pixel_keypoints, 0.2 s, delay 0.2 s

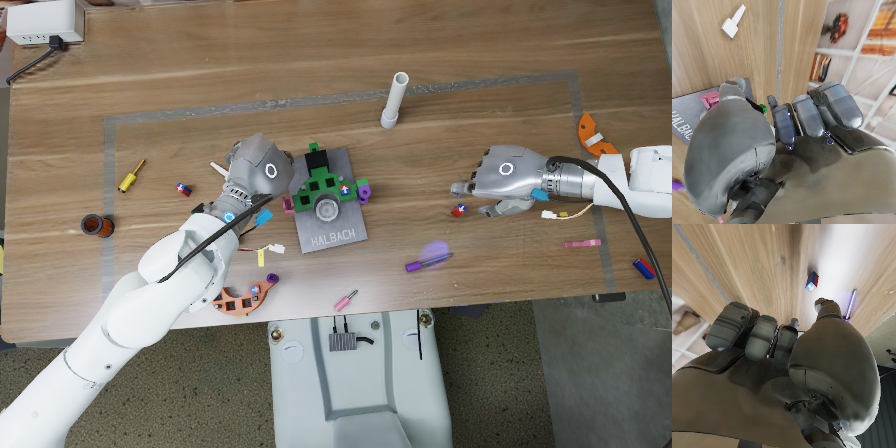R 253 -42 791, -4 14 99, 81 59 -5, 37, tips -56 -138 236, -56 -184 236, -27 -142 136, -6 -143 132, 16 -145 128. L -132 -90 749, -37 -20 91, 47 -88 0, 44, tips -51 143 228, -51 198 229, -21 153 128, -1 156 123, 20 157 118. Camera 888, 0 -16 -99

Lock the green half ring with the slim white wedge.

R662444500624454500647479500i500500500 L438457603424417580407455576
